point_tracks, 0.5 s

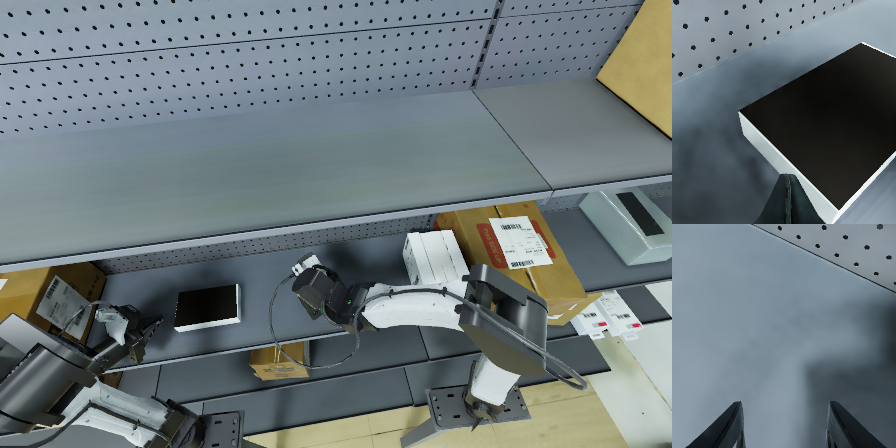R -55 155 795, -35 -8 93, 80 -54 25, 39. L -437 235 776, 47 -39 79, 86 38 -33, 0. Camera 807, -2 -62 -78
0: (329.6, 300.9, 0.682)
1: (304.1, 293.1, 0.787)
2: (323.5, 279.0, 0.802)
10: (105.7, 355.1, 0.681)
11: (160.0, 322.0, 0.772)
12: (154.4, 318.1, 0.779)

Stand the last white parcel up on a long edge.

0: (293.6, 307.1, 0.690)
1: (261.2, 305.5, 0.773)
2: (278.9, 287.5, 0.801)
10: (105.7, 355.0, 0.681)
11: (159.9, 321.9, 0.772)
12: (154.4, 318.0, 0.779)
